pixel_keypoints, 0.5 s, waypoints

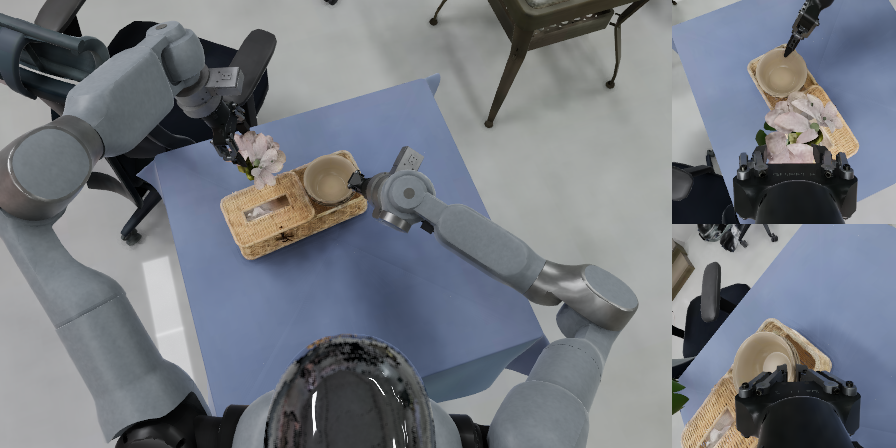R 38 -84 1330, -29 -12 95, 82 47 31, 12. L -179 -147 1229, 29 39 87, -9 92 -38, 62. Camera 1307, -1 -38 -92

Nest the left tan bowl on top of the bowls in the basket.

R546450464512431463539456472 L410345499432418500437369498
